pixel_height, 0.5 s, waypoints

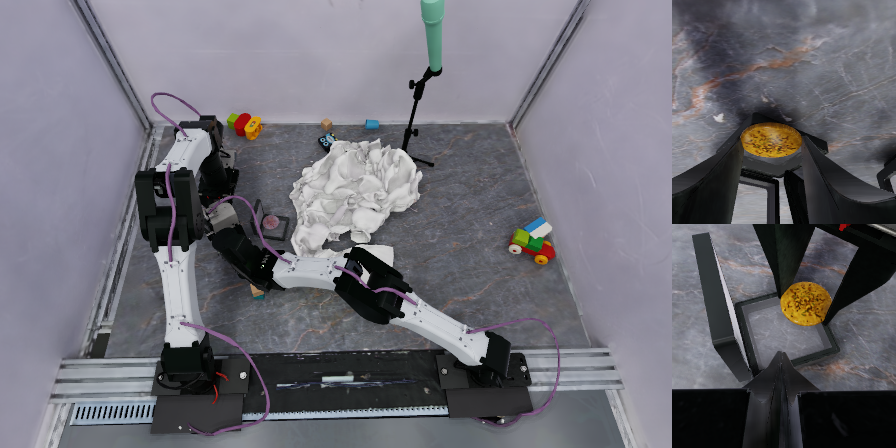R -273 875 493, -55 26 80, 82 0 57, 0. L -289 880 558, 0 100 -2, 100 0 -4, 43. Camera 902, 2 86 51, 100 -2 0

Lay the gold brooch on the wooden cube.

R224231025498500496500 L215198072502500500488
